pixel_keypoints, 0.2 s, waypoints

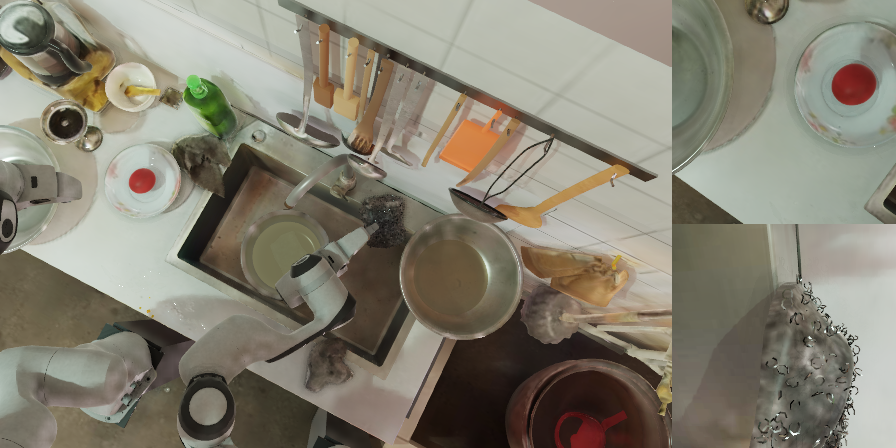R 89 21 1439, 78 -56 28, 16 -25 -95, 77. L -599 -47 1123, 0 15 99, 99 -14 2, 77. Camera 1629, 0 -15 -99

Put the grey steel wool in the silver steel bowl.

R498552498530520501539505496 L175447500234460500183471500
